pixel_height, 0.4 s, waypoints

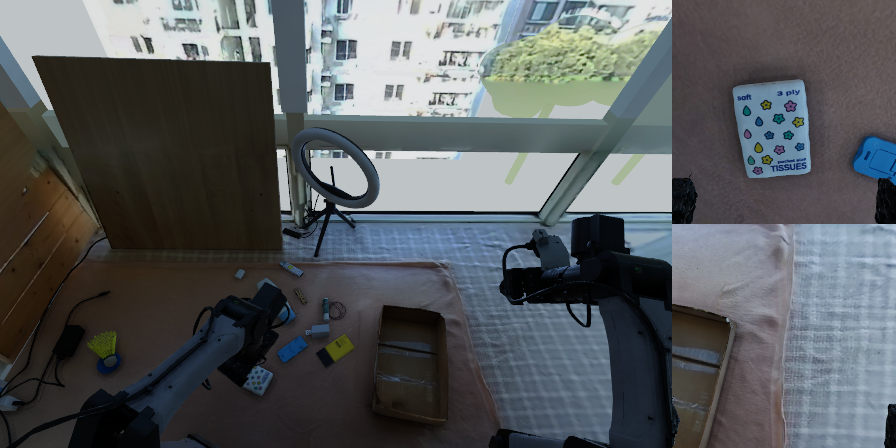R 413 581 372, -3 88 48, 100 1 6, 94. L -174 791 296, -15 98 9, 51 0 86, 83. Camera 902, 3 73 68, 100 -3 0

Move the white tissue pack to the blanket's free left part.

L251363102499486500499
